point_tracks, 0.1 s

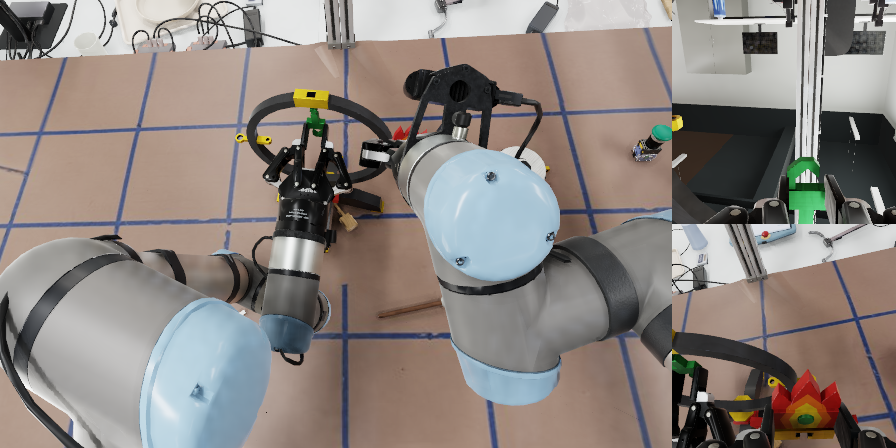R 94 -96 563, -2 -31 95, 99 14 6, 44. L -31 -140 661, 14 -97 20, -99 -11 12, 28. Camera 806, -7 -40 -92
0: (428.3, 167.7, 0.449)
1: (384.0, 146.8, 0.561)
2: (432.0, 154.0, 0.565)
10: (304.0, 208.2, 0.637)
11: (300.5, 131.5, 0.664)
12: (331.1, 134.3, 0.658)

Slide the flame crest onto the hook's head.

0: (394.6, 162.5, 0.421)
1: (369.1, 125.9, 0.524)
2: (388.8, 124.0, 0.524)
10: (304.0, 208.2, 0.637)
11: (309.4, 132.4, 0.662)
12: (322.2, 133.5, 0.660)
